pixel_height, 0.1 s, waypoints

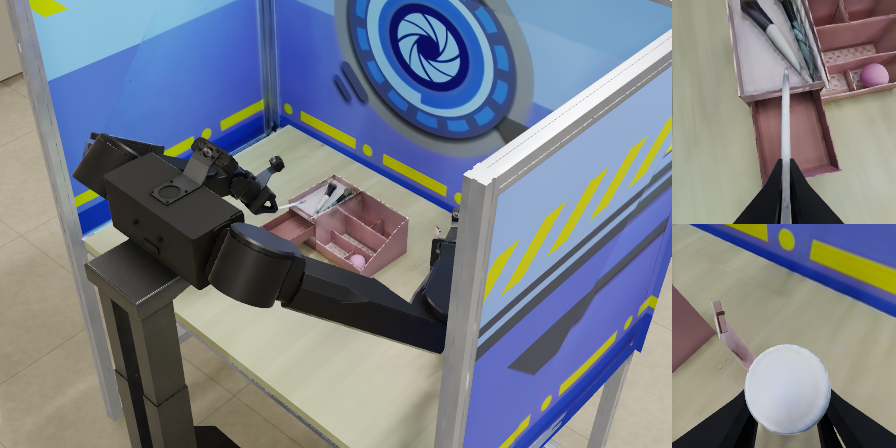R 278 1407 1625, 14 61 78, 99 -1 -17, 38. L -153 1363 1741, 51 79 33, 54 0 -84, 5. Camera 1513, 0 63 78, 100 0 0

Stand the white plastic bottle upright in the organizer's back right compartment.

R456233166504501501493 L265214148499509502495
